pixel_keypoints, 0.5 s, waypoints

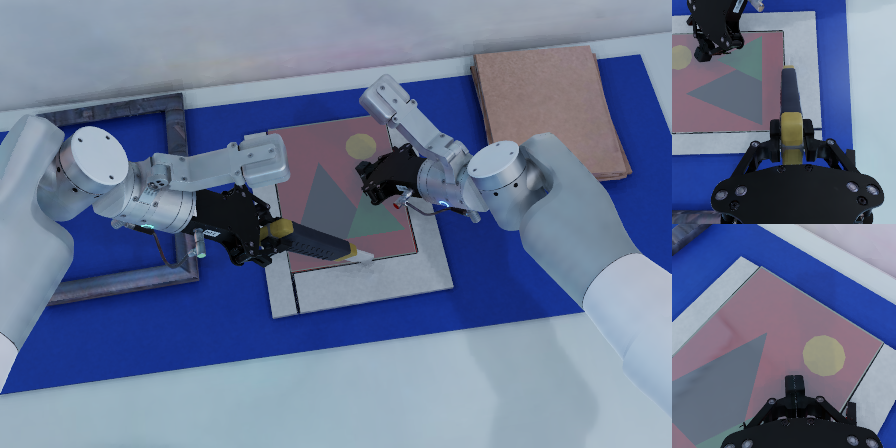R 39 -70 1151, -57 -13 81, 65 -68 35, 0. L -67 11 986, 67 21 71, 19 88 -44, 19. Camera 1013, 0 -46 -89

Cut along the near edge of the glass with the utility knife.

R590434502526431502536416502 L327484498415534502413510494
